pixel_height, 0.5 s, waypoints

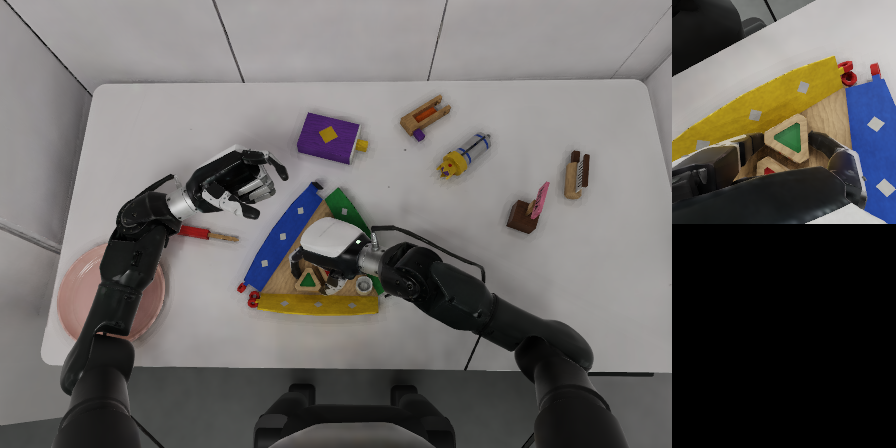R -69 823 163, -27 86 -43, -84 1 54, 41, tips -12 122 172, -10 186 169, -14 119 104, -35 126 109, -55 129 107. L -121 631 259, 71 -36 -60, 60 -13 79, 56, tips 4 111 177, 2 190 172, 10 120 106, 31 124 110, 49 127 105. Camera 849, -3 95 32, 100 3 0

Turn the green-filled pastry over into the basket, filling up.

R312284018500500501516t499495501i500503500 L267193218500500500507i500500500
